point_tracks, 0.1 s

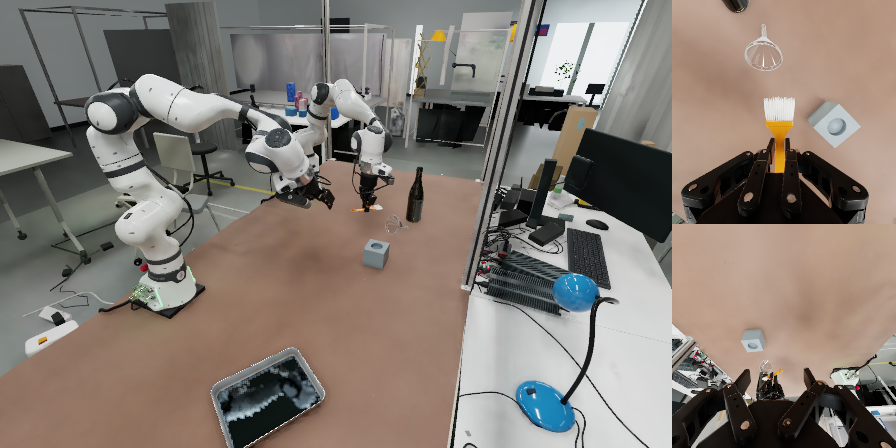R -59 -72 1166, 28 45 85, -87 -24 42, 87. L 134 -71 1459, -5 87 49, 34 47 -81, 20. Camera 858, 0 -87 -50
0: (307.8, 185.6, 1.064)
1: (332.6, 207.3, 1.143)
2: (307.3, 200.9, 1.188)
10: (368.5, 183.4, 1.400)
11: (367.7, 210.2, 1.442)
12: (364.0, 206.3, 1.475)

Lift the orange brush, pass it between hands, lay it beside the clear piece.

0: (307.8, 185.7, 1.065)
1: (332.6, 207.4, 1.144)
2: (307.3, 201.0, 1.189)
10: (372.9, 188.6, 1.439)
11: (370.5, 213.5, 1.491)
12: (370.3, 211.4, 1.508)
